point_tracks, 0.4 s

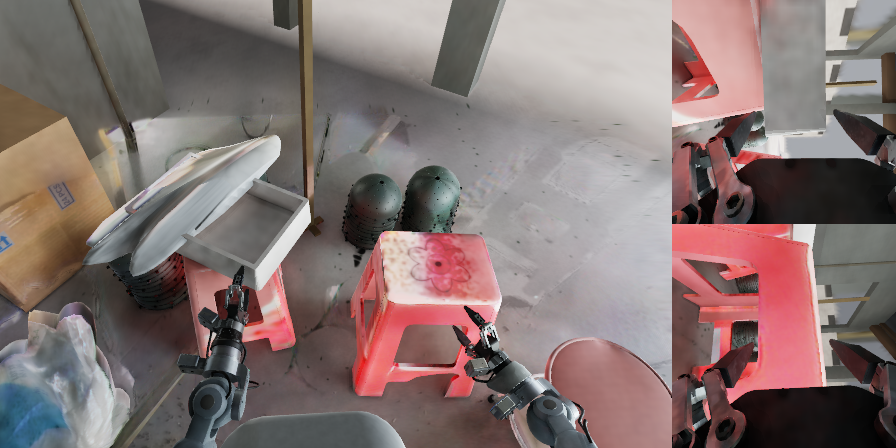R 315 237 1054, -52 -67 54, 5 -65 -76, 101. L -222 132 1003, 7 -75 66, 6 -65 -75, 101. Camera 1354, 5 -65 -75
0: (492.2, 355.3, 0.990)
1: (452.2, 327.1, 1.100)
2: (465.3, 304.2, 1.008)
10: (233.7, 322.4, 0.924)
11: (242.5, 263.4, 0.957)
12: (247.9, 291.0, 1.049)

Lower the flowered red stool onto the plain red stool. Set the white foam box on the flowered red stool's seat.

0: (483.5, 344.6, 1.005)
1: (444.9, 317.8, 1.116)
2: (457.3, 294.6, 1.024)
10: (237.2, 310.2, 0.945)
11: (245.7, 252.8, 0.978)
12: (250.8, 280.9, 1.069)
